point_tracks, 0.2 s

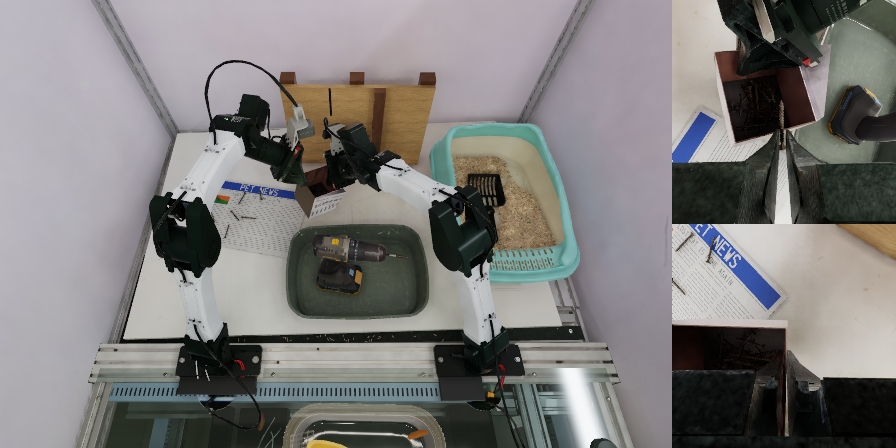R -18 -121 1035, -54 -11 83, 81 -35 48, 3. L -81 -113 947, 79 23 57, 33 62 -71, 5. Camera 949, -3 -51 -86
0: (354.7, 180.6, 0.935)
1: (326.0, 181.4, 1.030)
2: (332.8, 178.9, 1.041)
10: (260.9, 164.0, 0.878)
11: (305.2, 181.9, 0.938)
12: (302.5, 176.6, 0.956)

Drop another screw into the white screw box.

0: (354.5, 180.9, 0.934)
1: (326.4, 181.3, 1.030)
2: (332.3, 179.1, 1.040)
10: (272.0, 158.7, 0.888)
11: (316.6, 173.4, 0.945)
12: (314.2, 169.4, 0.959)
